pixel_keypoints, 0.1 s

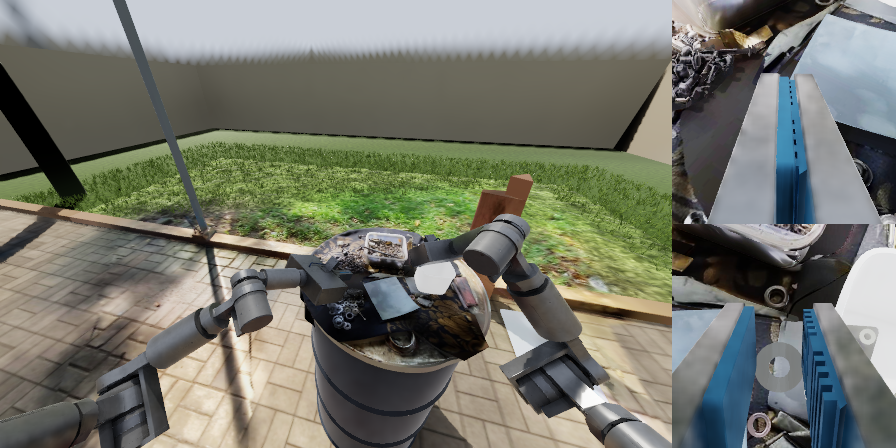R 246 107 639, -13 33 93, 98 -11 18, 15. L 31 148 628, 68 14 72, 62 42 -66, 0. Base. Camera 555, 1 -85 -53

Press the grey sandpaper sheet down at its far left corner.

R619542529590552529598550525 L472581478506582481502576482 B500500500
